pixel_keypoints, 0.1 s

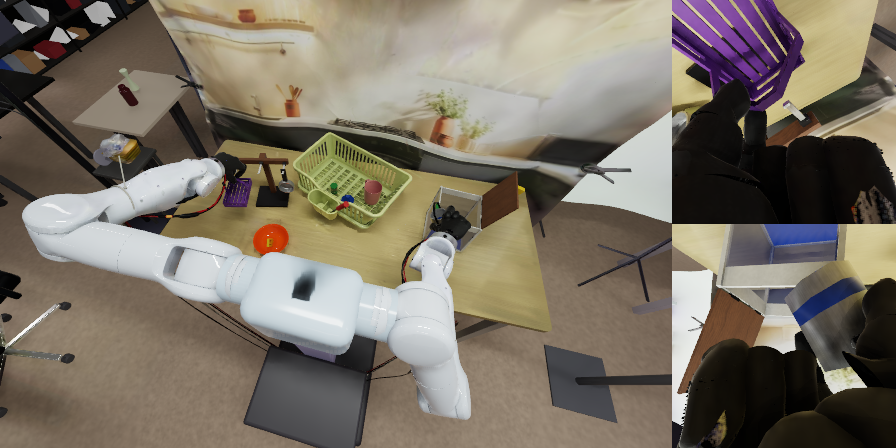R 376 -5 928, -10 -23 97, -84 54 4, 53, tips -2 -102 212, 1 -180 197, -4 -126 111, 10 -126 101, 20 -115 89. L -373 -170 1019, 25 51 82, 2 -85 52, 7, tips 19 147 191, 21 157 180, -1 135 104, 16 126 89, 28 121 85. Camera 1042, 0 -52 -86

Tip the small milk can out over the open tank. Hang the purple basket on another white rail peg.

R617521514601503512594509509i500500500m500500500 L384399502404430499402435505t500500500
